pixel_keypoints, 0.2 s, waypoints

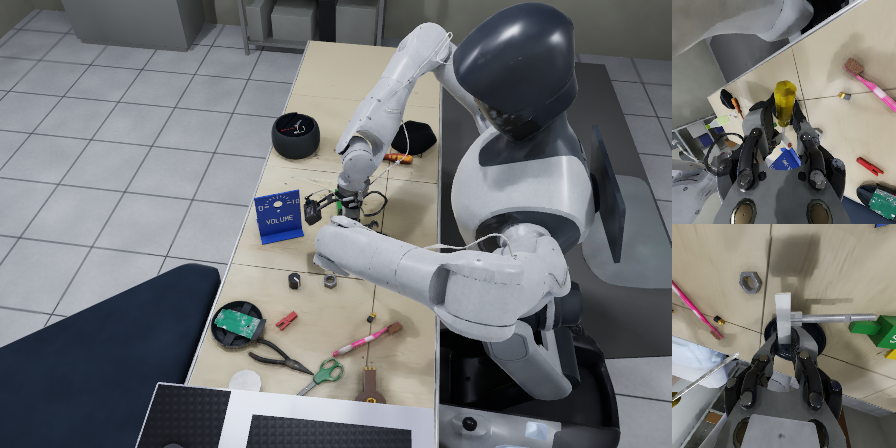R 30 34 1324, -9 79 61, -11 -61 78, 17. L 128 93 1146, 49 21 85, -38 92 0, 22. Camera 1122, 1 -65 -76

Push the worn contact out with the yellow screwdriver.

R527463500525523503524517493 L535558512556577509560565509
